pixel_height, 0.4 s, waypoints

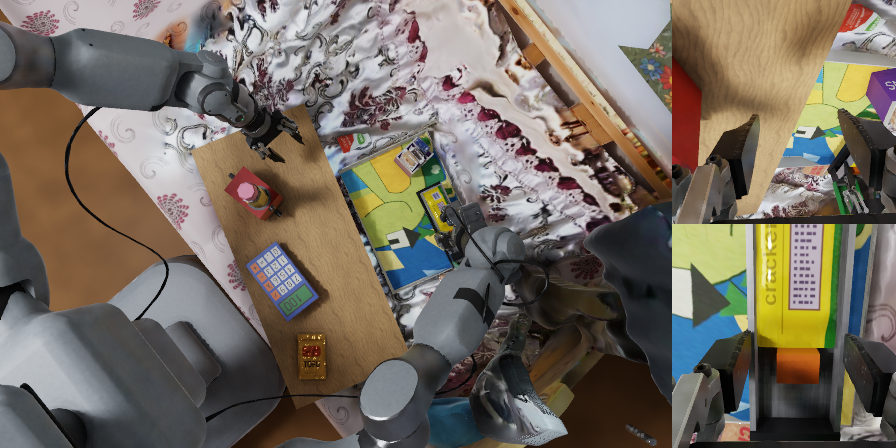R 248 1293 51, -5 99 16, 90 -3 43, 54. L -111 1183 212, 44 86 -27, 74 -18 64, 50. Camera 1390, -1 100 5, 100 1 0

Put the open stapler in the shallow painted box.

R451223102503501500458 L292152207500500500501
